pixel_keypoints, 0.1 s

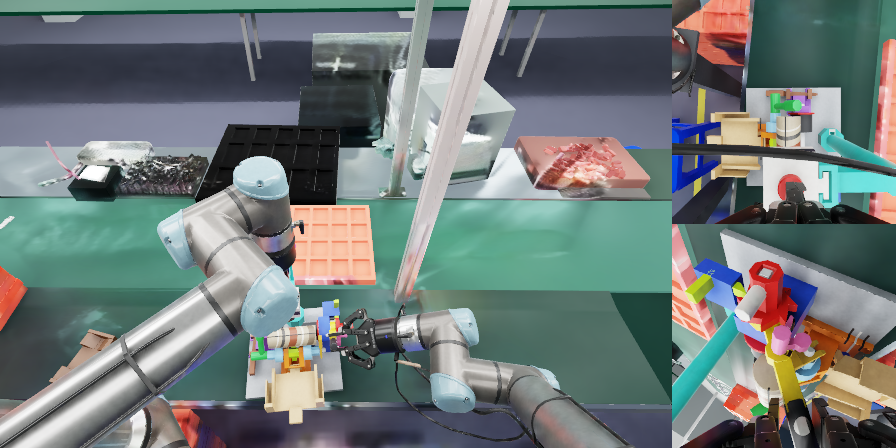R -1 284 864, -87 25 42, 15 96 -26, 30. L -110 140 750, 1 68 73, -9 -73 68, 1. Camera 974, 0 -68 -73

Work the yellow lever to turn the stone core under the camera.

R544653500498647503499675500 L441547499448596496448604502
